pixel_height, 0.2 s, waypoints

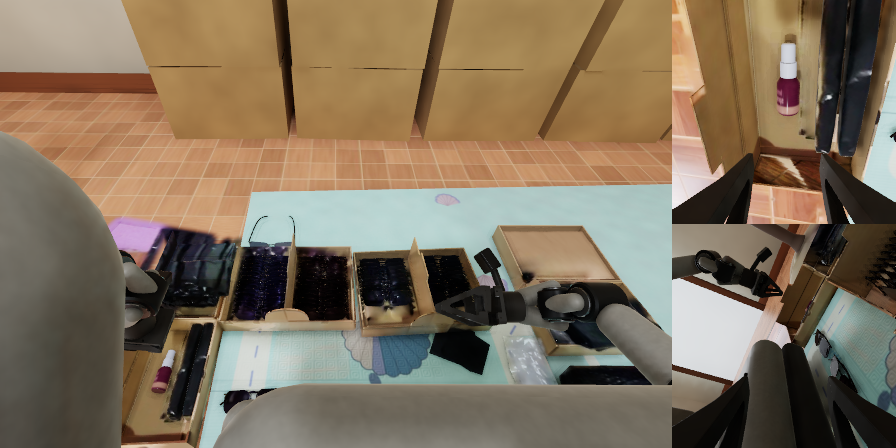R 210 560 320, -100 8 4, 9 90 42, 49. L -348 615 266, -18 98 -1, 98 18 0, 41. Base. Camera 771, 1 72 69, 100 -1 0

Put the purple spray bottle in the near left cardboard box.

done
